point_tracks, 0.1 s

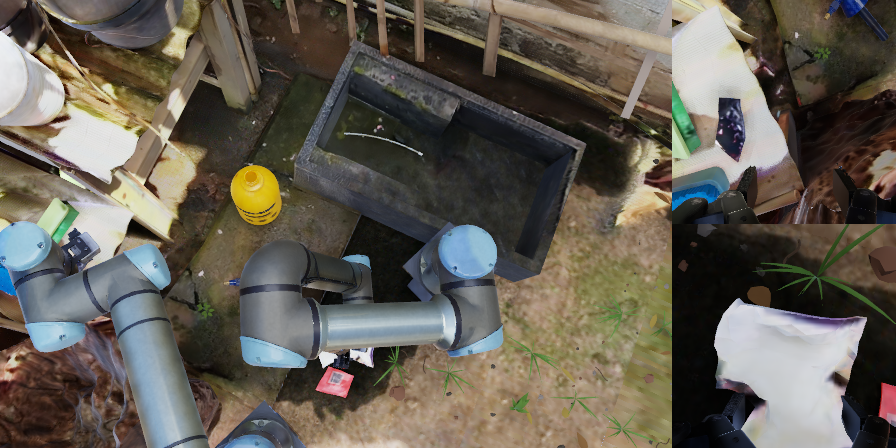R 46 345 1716, 31 28 91, -17 96 -23, 78. L -523 130 1191, -16 32 94, 68 72 -13, 64. Camera 1727, 0 -23 -97
0: (339.6, 340.2, 1.606)
1: (354.9, 327.3, 1.727)
2: (349.3, 361.6, 1.705)
10: (56.3, 275.2, 1.079)
11: (86.6, 304.8, 1.186)
12: (60.1, 274.0, 1.196)

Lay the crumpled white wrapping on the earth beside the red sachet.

0: (339.6, 340.4, 1.620)
1: (353.7, 334.4, 1.736)
2: (350.4, 354.6, 1.722)
10: (56.3, 275.1, 1.079)
11: (86.6, 304.8, 1.186)
12: (60.1, 273.9, 1.196)
